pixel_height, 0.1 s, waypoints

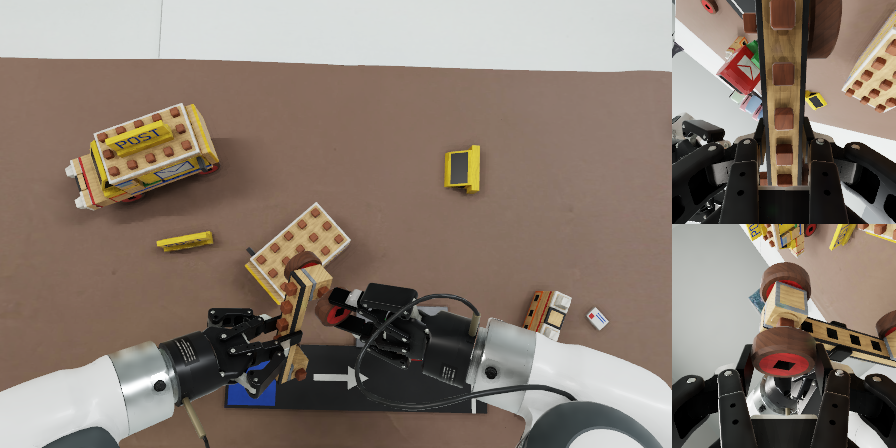R 18 549 -23, -90 33 29, 11 80 -58, 52. L -53 614 -52, 79 56 26, -58 52 63, 32. Camera 878, 2 99 15, 100 -2 0

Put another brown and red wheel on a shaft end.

R341310329500500500461 L287330264501500500468
